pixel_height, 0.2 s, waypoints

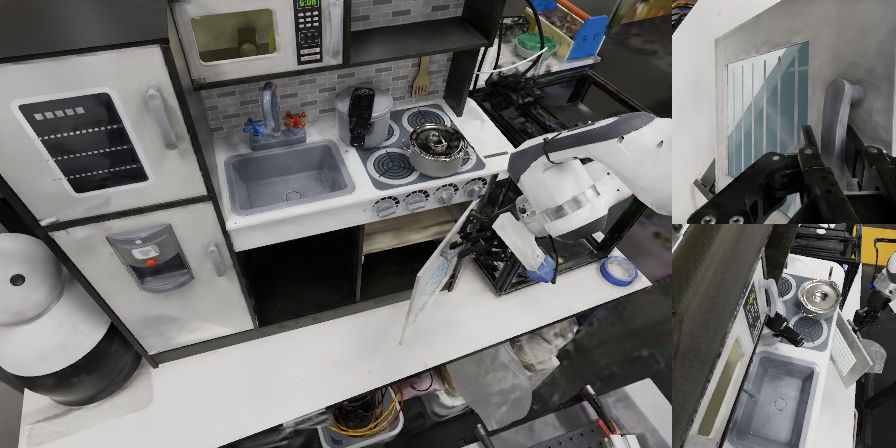R 276 762 565, -61 78 13, -65 -59 49, 23. Camera 1151, 0 77 64, 100 0 0

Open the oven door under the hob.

R471251390500483485504
